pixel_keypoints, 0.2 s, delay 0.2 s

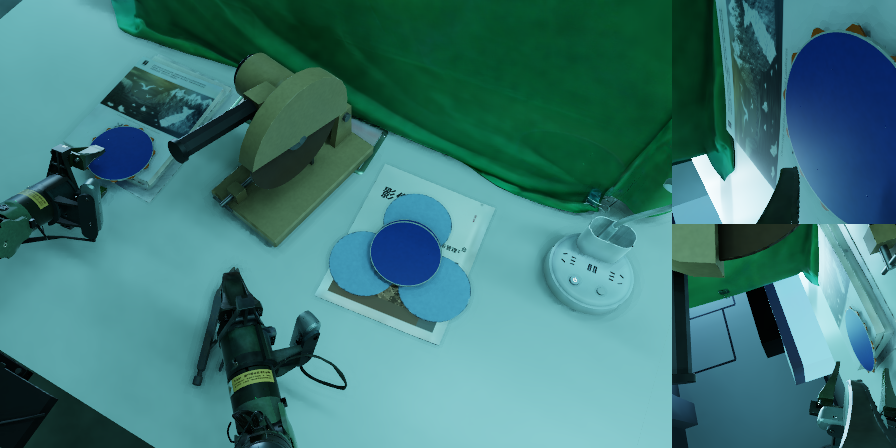R -140 87 730, -30 -74 60, -20 66 72, 26. L -405 -90 916, 32 -49 81, -19 81 56, 71. Camera 829, 1 -47 -88

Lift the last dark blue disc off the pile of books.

R415715500398579498396611502 L222451527274436521272372524
